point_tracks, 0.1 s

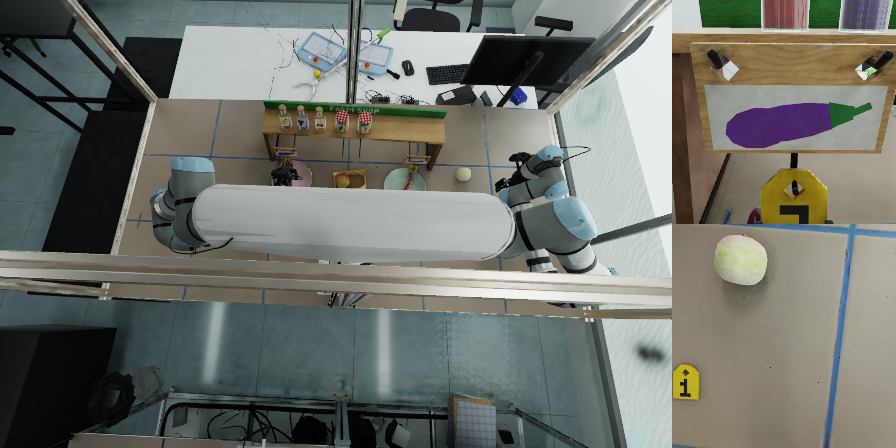R 800 -159 1413, -3 33 94, 100 -5 5, 88. L -256 -307 1584, 7 -78 62, 100 7 -3, 43. Camera 1540, -1 -29 -96
0: (520.8, 178.2, 1.299)
1: (494.2, 190.9, 1.410)
2: (516.4, 189.8, 1.415)
10: (283.6, 181.8, 1.510)
11: (293.6, 166.3, 1.583)
12: (281.8, 165.6, 1.585)

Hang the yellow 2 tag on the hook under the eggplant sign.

10: (283.7, 181.4, 1.510)
11: (292.7, 165.9, 1.583)
12: (282.8, 165.3, 1.585)
